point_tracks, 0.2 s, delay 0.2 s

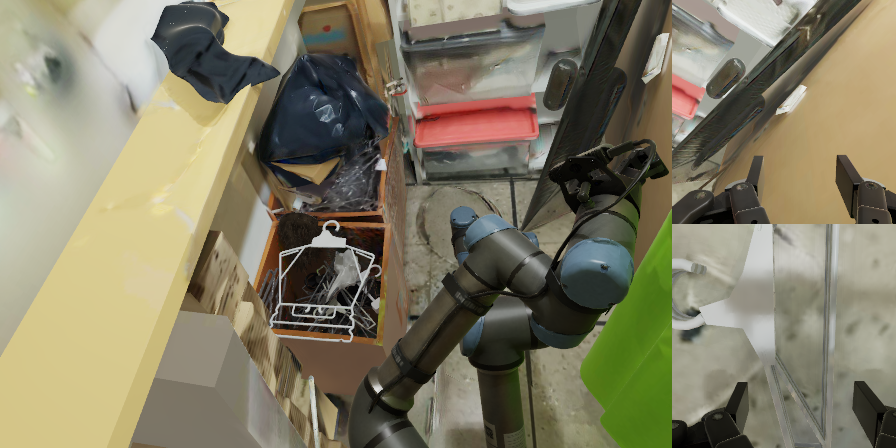R 446 162 1667, 26 59 77, 21 74 -64, 71. L 456 -109 794, 48 -57 67, 61 -33 -72, 51. Camera 1516, -23 -60 -77
0: (466.0, 252.5, 1.575)
1: (462.9, 261.3, 1.696)
2: (473.1, 282.9, 1.638)
10: (611.7, 196.4, 0.713)
11: (642.7, 146.7, 0.768)
12: (597.4, 165.6, 0.819)

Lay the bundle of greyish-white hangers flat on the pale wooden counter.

0: (466.4, 253.6, 1.579)
1: (463.8, 263.4, 1.697)
2: (472.9, 282.7, 1.645)
10: (611.3, 196.7, 0.714)
11: (642.6, 146.8, 0.768)
12: (597.1, 165.8, 0.819)
